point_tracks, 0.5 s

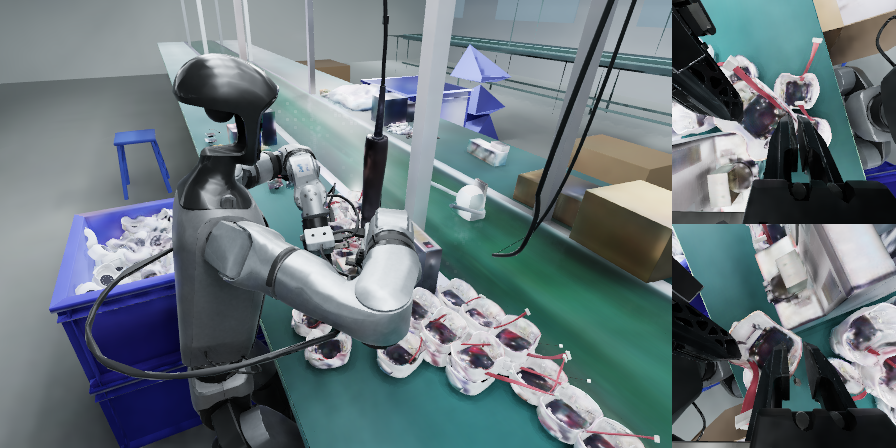R 55 118 729, -12 48 87, 99 16 5, 18. L -19 118 727, 17 98 -6, -98 16 -9, 5. Camera 583, 0 -87 -50
0: (379.3, 261.9, 0.624)
1: (355.8, 285.4, 0.728)
2: (375.5, 288.4, 0.730)
10: (315.0, 224.0, 0.733)
11: (319.2, 288.6, 0.725)
12: (332.4, 286.2, 0.728)

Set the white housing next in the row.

0: (380.2, 262.8, 0.624)
1: (361.8, 286.8, 0.728)
2: (372.3, 288.4, 0.729)
10: (315.1, 224.2, 0.732)
11: (320.3, 288.7, 0.724)
12: (330.9, 286.8, 0.726)
